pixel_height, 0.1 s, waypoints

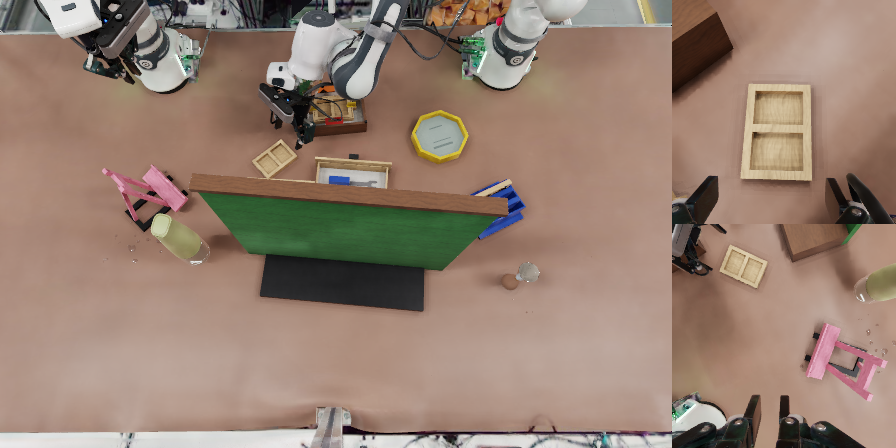R -433 661 564, 0 100 0, -39 0 -92, 17. L -152 981 609, -30 91 -29, -67 1 74, 85. Camera 1042, -1 94 34, 100 2 0

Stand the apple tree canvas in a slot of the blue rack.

R131074380500500500499 L287139064500499501501
